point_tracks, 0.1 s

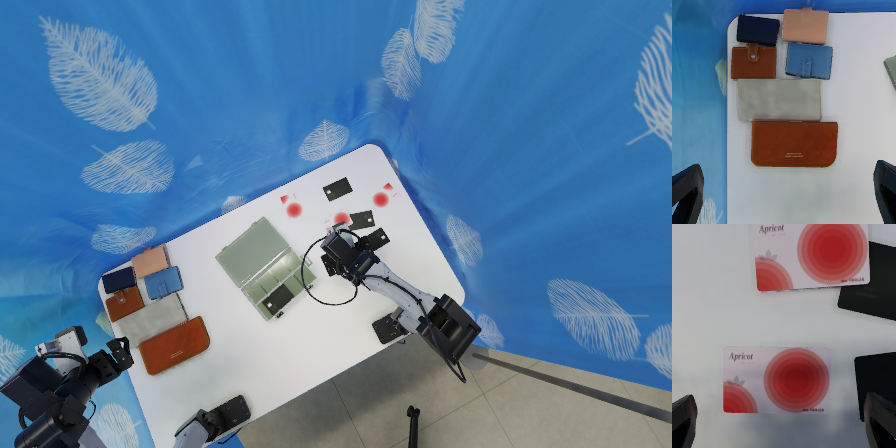R 25 84 1146, -14 -12 98, 91 -41 8, 96. L -509 282 834, -21 -21 95, 88 -46 9, 98. Camera 1192, -1 -23 -97
0: (351.8, 260.8, 1.028)
1: (326.7, 260.2, 1.141)
2: (361.9, 244.0, 1.151)
10: (78.7, 387.4, 0.720)
11: (127.7, 340.0, 0.840)
12: (76.7, 366.7, 0.829)

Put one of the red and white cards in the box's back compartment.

0: (350.9, 261.8, 1.045)
1: (325.8, 260.9, 1.157)
2: (361.2, 245.3, 1.168)
10: (78.7, 387.4, 0.719)
11: (127.6, 340.0, 0.839)
12: (76.6, 366.7, 0.828)
